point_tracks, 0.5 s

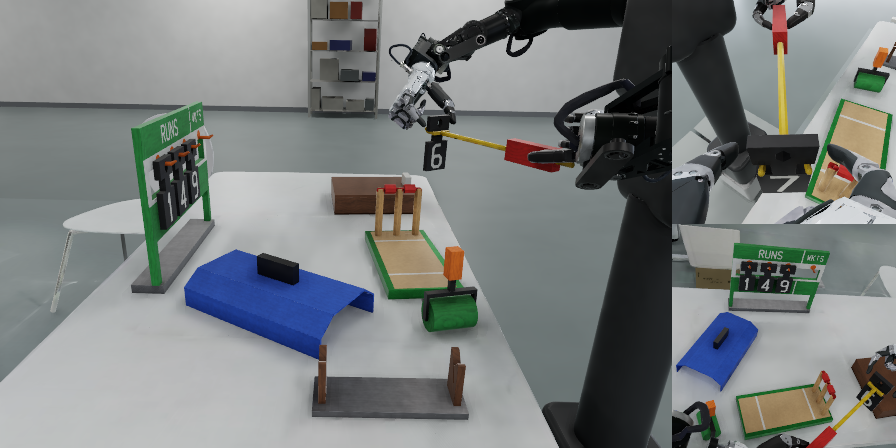R 191 -195 938, 43 75 -50, -86 17 -48, 64, tips 0 88 197, 0 179 207, -11 117 143, -31 122 144, -48 130 145. L 309 -104 766, -47 12 87, 87 -9 49, 20, tips 26 108 197, 28 159 206, 31 119 145, 49 121 142, 66 128 140. Camera 370, 1 -93 -36
0: (405.2, 82.2, 0.998)
1: (453.4, 119.3, 0.958)
2: (419.4, 122.6, 0.918)
3: (0.000, 0.088, 0.197)
4: (0.000, 0.179, 0.207)
5: (-0.011, 0.117, 0.143)
6: (-0.031, 0.122, 0.144)
7: (-0.048, 0.130, 0.145)
10: (610.7, 135.8, 0.662)
11: (544.9, 156.6, 0.776)
12: (527.6, 157.3, 0.757)
13: (0.026, 0.108, 0.197)
14: (0.028, 0.159, 0.206)
15: (0.031, 0.119, 0.145)
16: (0.049, 0.121, 0.142)
17: (0.066, 0.128, 0.140)

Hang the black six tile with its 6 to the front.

0: (400.6, 67.0, 1.001)
1: (450.0, 103.3, 0.963)
2: (412.7, 106.1, 0.919)
10: (610.7, 135.9, 0.662)
11: (540.6, 156.7, 0.771)
12: (531.9, 157.1, 0.762)
13: (0.026, 0.107, 0.197)
